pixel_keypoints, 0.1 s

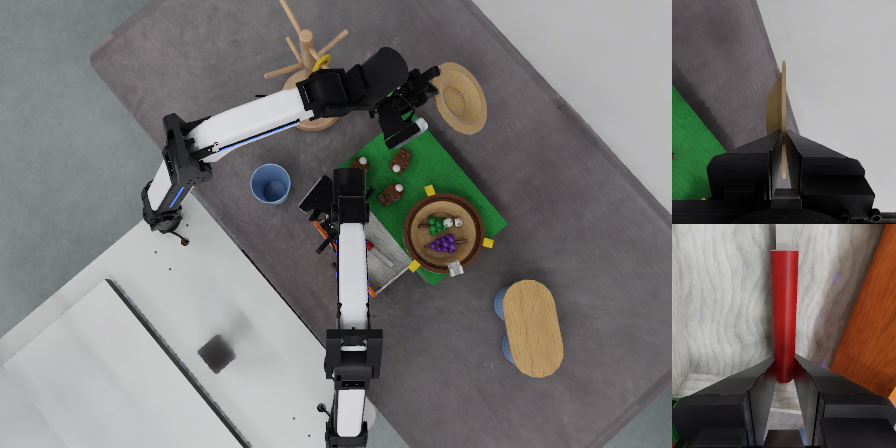R 16 0 1253, -6 8 100, -65 75 -10, 16. L 170 -235 1039, 78 -14 61, 57 -24 -78, 4. Camera 1286, 0 -11 -99

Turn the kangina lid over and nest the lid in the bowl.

R512493500515486501500513500 L546304500599301502591307498
